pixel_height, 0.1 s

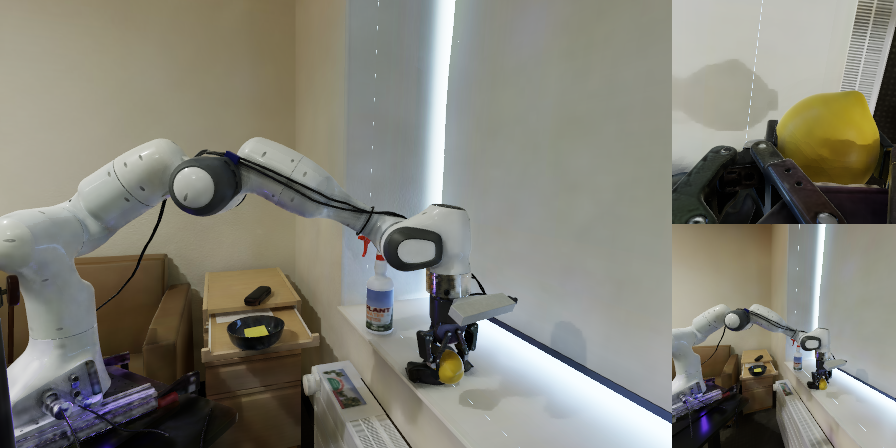R 240 397 711, 5 100 -2, -92 4 -39, 62. Camera 479, 0 13 99, 100 -1 0

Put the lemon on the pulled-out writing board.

R448372082499500500461
